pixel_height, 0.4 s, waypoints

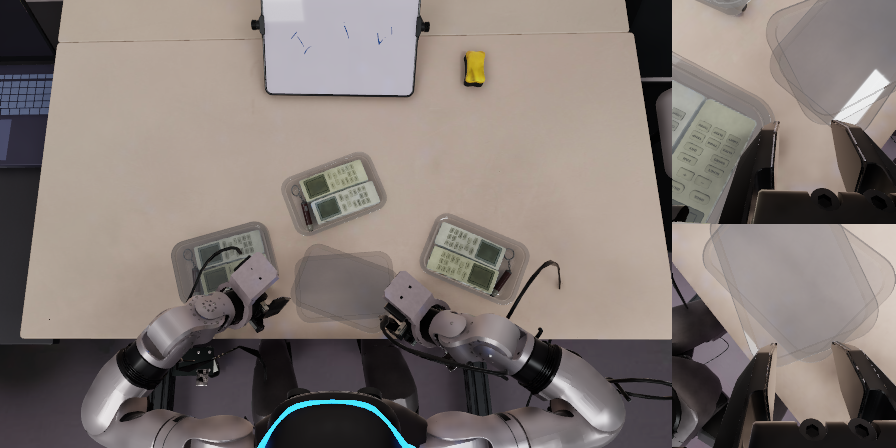R 76 797 22, -52 82 26, 63 16 76, 36. L -114 795 52, 51 81 28, 66 -16 -74, 36. Camera 846, -2 98 21, 100 2 0

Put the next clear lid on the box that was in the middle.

R397310053503504502501 L286290052502508499500
